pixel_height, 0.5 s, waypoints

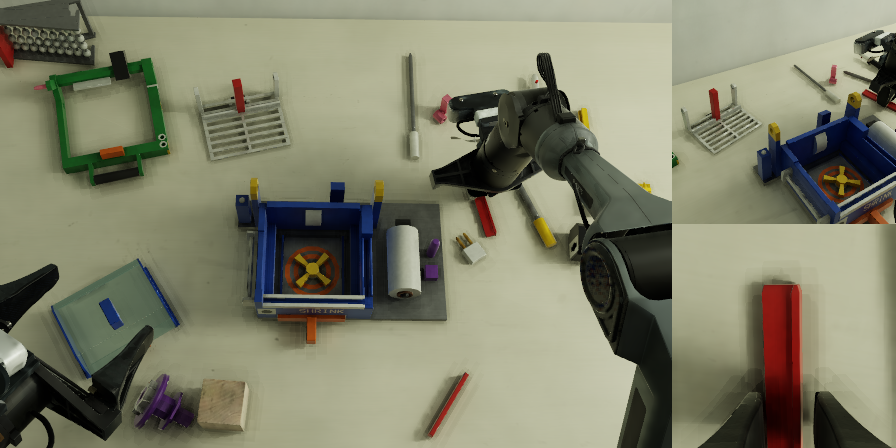R 230 832 440, -1 99 12, 98 -1 19, 23. L -187 574 177, 49 31 81, 85 1 -52, 99. Camera 849, 3 91 42, 100 -4 0

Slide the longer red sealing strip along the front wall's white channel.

R480188015500499500488 L091311275499501500501
